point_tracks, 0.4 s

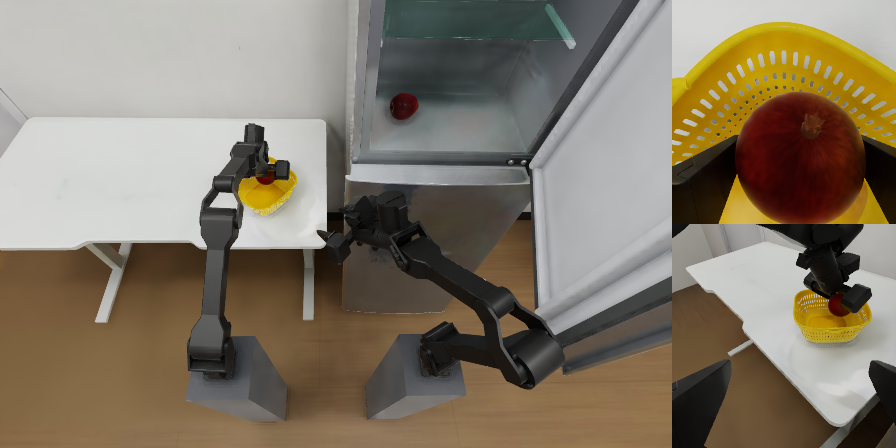R -9 -6 820, -78 -22 59, 58 -60 54, 86. L -242 -171 1166, 0 6 100, 100 5 -1, 66. Camera 964, 3 -54 -84
0: (374.6, 233.6, 0.750)
1: (318.9, 235.3, 0.792)
2: (344.8, 208.9, 0.849)
10: (256.7, 165.8, 1.046)
11: (277.5, 174.6, 1.166)
12: (252.4, 173.3, 1.166)

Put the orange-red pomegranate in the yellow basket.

0: (374.6, 233.6, 0.750)
1: (318.8, 235.4, 0.792)
2: (344.9, 208.9, 0.849)
10: (258.0, 170.4, 1.065)
11: (277.1, 178.9, 1.185)
12: (254.4, 177.6, 1.185)
